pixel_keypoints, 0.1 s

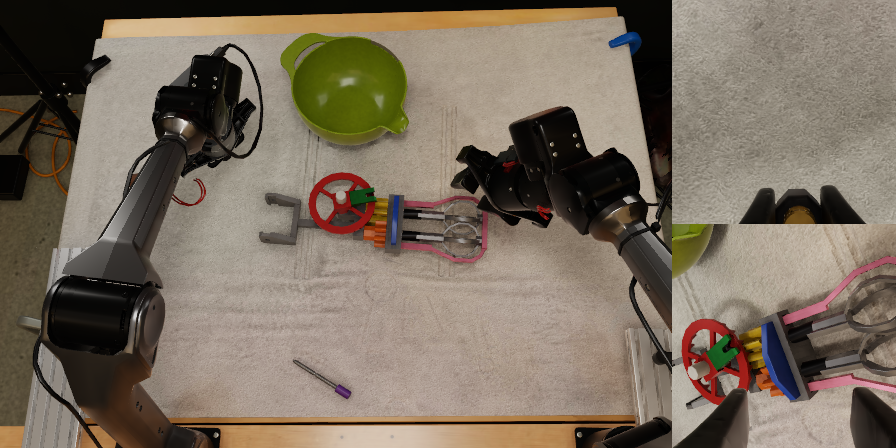R 181 -43 862, -37 1 93, 76 57 30, 43. L -180 -118 1005, -10 6 99, 70 -70 12, 18. Camera 968, -7 -37 -93

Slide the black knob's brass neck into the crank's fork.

R694469495613451488644483494 L382380478411400478401413482
